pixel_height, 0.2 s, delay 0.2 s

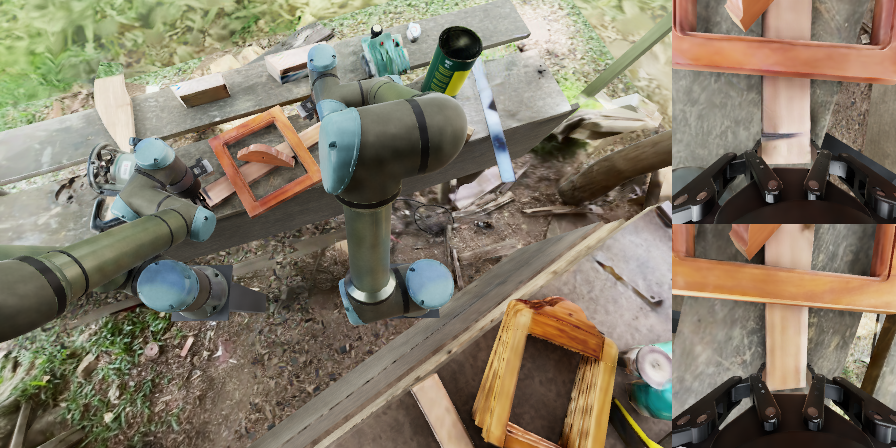R -24 977 621, 0 100 0, -57 0 82, 63. L -409 975 354, 0 100 -1, 57 -1 -82, 74. Camera 984, 1 96 28, 100 -1 0

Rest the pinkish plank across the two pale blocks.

R326125025501500500460 L201199027500500500460
